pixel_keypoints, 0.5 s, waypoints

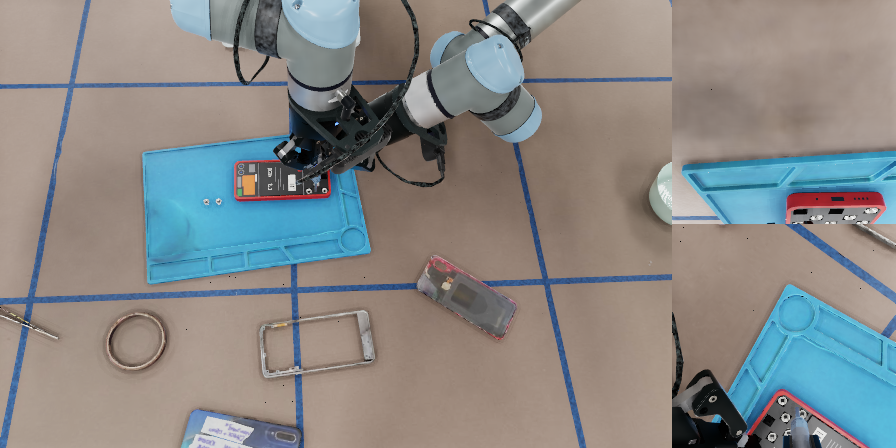R -29 -92 805, -6 41 91, -79 54 -29, 15. L -16 -120 896, -75 31 58, 6 91 -40, 22. Camera 805, 5 -41 -91

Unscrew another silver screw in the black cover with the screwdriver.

R495335506496401503485411508 L547348500490407501489378499
